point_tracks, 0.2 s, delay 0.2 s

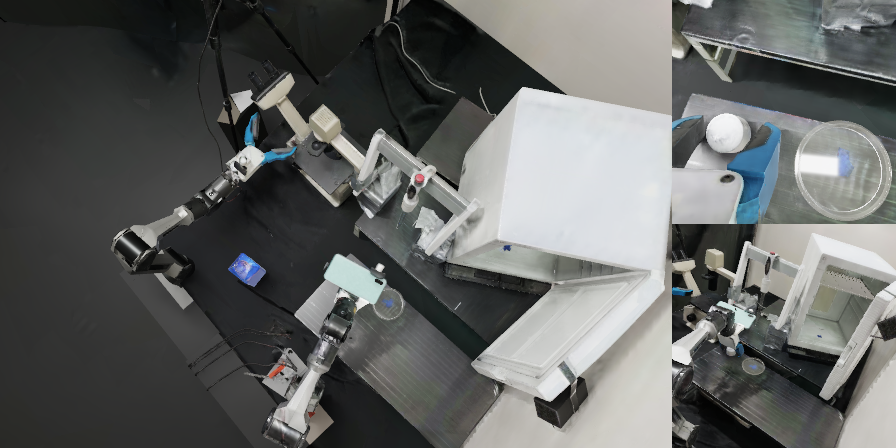R 71 154 1391, 32 -33 89, 85 51 -11, 61. Camera 1409, 0 -21 -98
0: (348.0, 295.3, 1.284)
1: (348.3, 269.2, 1.395)
2: (371.8, 283.5, 1.386)

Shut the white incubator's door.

0: (355.0, 305.6, 1.241)
1: (358.1, 276.1, 1.347)
2: (379.1, 290.1, 1.339)
